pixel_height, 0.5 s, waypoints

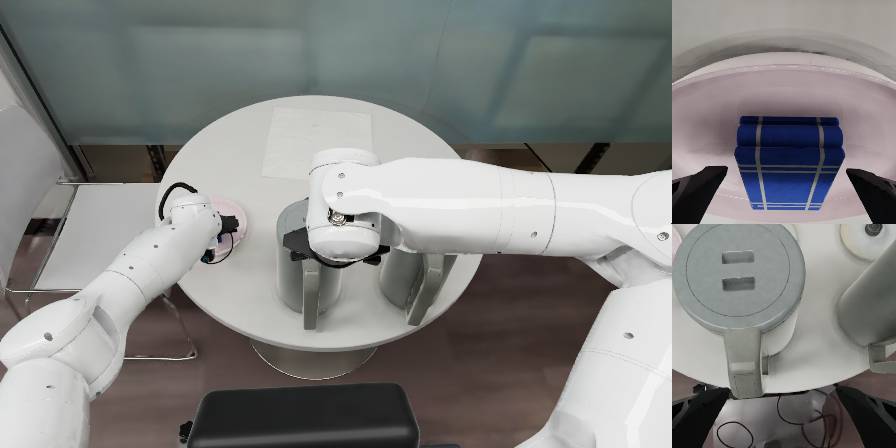R 36 565 375, 1 93 37, 100 0 -2, 65. L -254 847 638, -13 81 57, -98 0 -22, 72. Camera 870, 5 78 62, 100 -7 0

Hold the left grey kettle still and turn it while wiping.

R334260305500500500501 L203215115500500500501
